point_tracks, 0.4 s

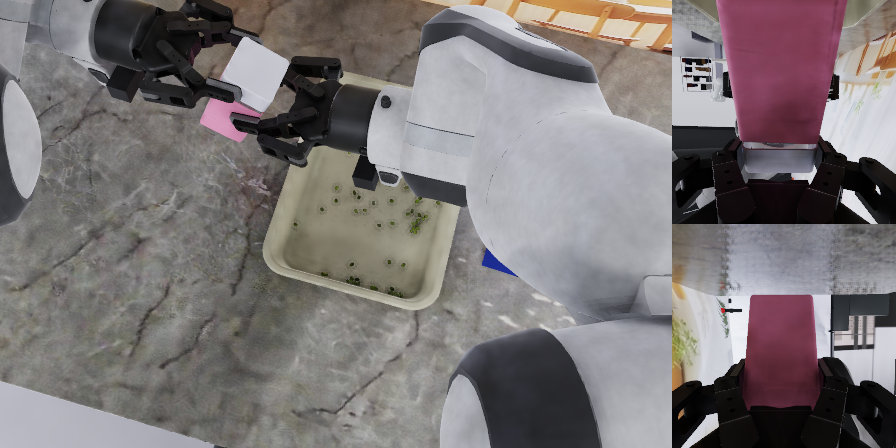R -97 -147 823, -93 -24 28, -33 88 -35, 56. L -106 -173 770, 95 31 -10, 32 -88 36, 56. Camera 871, 0 -37 -93
0: (349.3, 118.2, 0.789)
1: (265.3, 72.7, 0.836)
2: (241.5, 125.1, 0.810)
10: (139.4, 36.2, 0.782)
11: (252.3, 39.8, 0.784)
12: (226.5, 95.0, 0.757)

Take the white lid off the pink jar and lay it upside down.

0: (348.0, 121.5, 0.794)
1: (258.9, 90.2, 0.836)
2: (247.6, 114.8, 0.823)
10: (123.0, 19.3, 0.759)
11: (232.2, 37.1, 0.751)
12: (219.0, 63.8, 0.738)
